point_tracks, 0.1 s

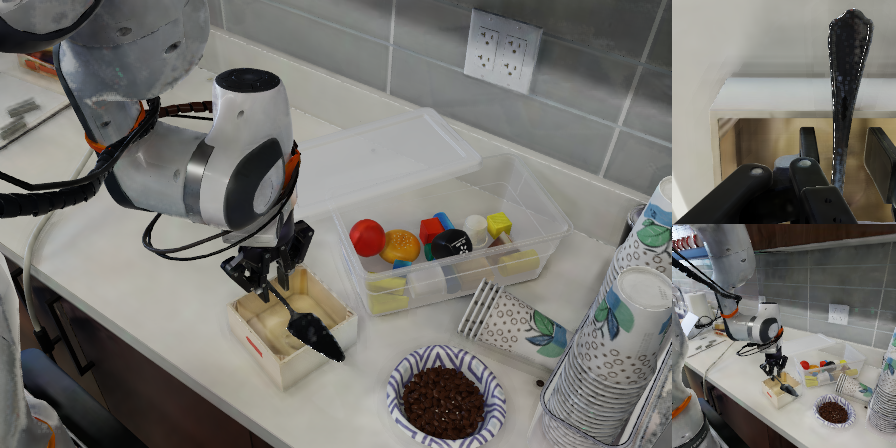R -90 90 949, 0 71 70, 79 -43 44, 30. Camera 797, 0 -72 -70
0: (266.9, 227.7, 0.865)
1: (258.0, 295.8, 0.938)
2: (287.1, 279.2, 0.960)

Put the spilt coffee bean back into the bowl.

0: (269.0, 199.0, 0.827)
1: (261.0, 273.9, 0.898)
2: (290.8, 256.7, 0.921)
